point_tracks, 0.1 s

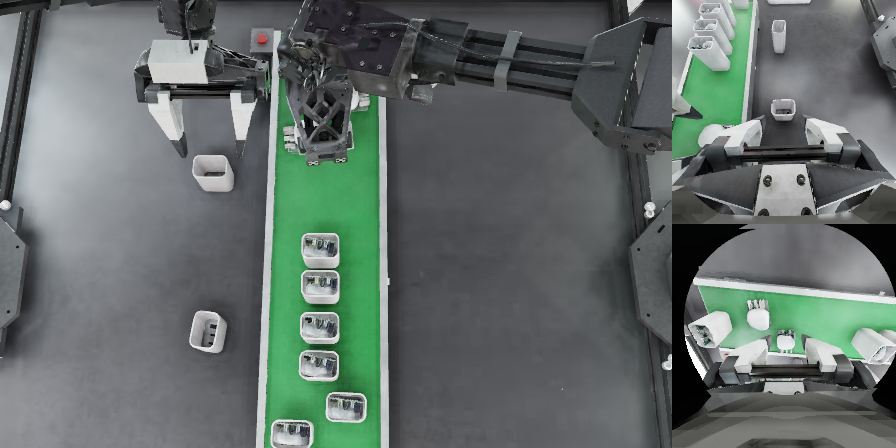R -15 -119 813, 0 27 96, 11 96 -27, 55. L -155 -94 823, 2 87 50, -100 0 3, 63. Camera 817, -2 -28 -96
0: (320.8, 78.9, 0.697)
1: (320.2, 98.9, 0.823)
2: (326.8, 154.7, 0.803)
10: (199.6, 51.5, 0.763)
11: (177.8, 148.3, 0.824)
12: (244.2, 147.9, 0.822)

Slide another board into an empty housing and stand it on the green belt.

0: (320.5, 84.9, 0.711)
1: (319.4, 102.5, 0.837)
2: (326.0, 158.7, 0.817)
10: (204.2, 71.9, 0.780)
11: (181.1, 165.3, 0.840)
12: (246.6, 165.7, 0.838)
